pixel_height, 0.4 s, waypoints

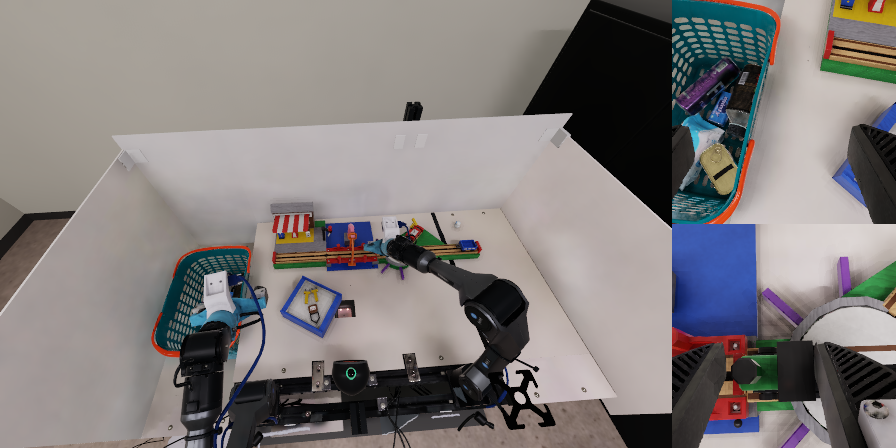R 164 784 514, -3 81 59, 100 1 3, 51. L -267 641 264, -16 71 69, 97 -1 23, 90. Camera 866, -1 79 62, 100 1 0

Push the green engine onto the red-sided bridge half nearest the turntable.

R376247080499501499499 L238296225500500500501
